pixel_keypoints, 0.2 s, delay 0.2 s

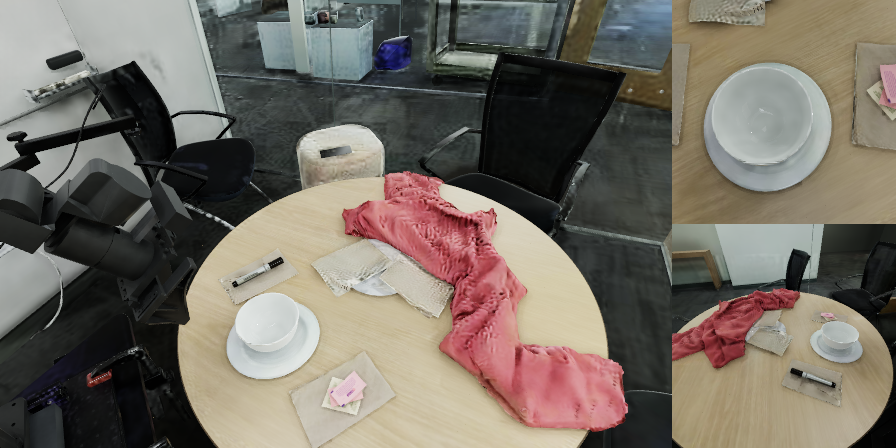R -246 120 588, 51 42 75, 55 51 -66, 73. Camera 689, -8 -77 -63

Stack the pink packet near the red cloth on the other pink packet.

R254574489327584491342646481
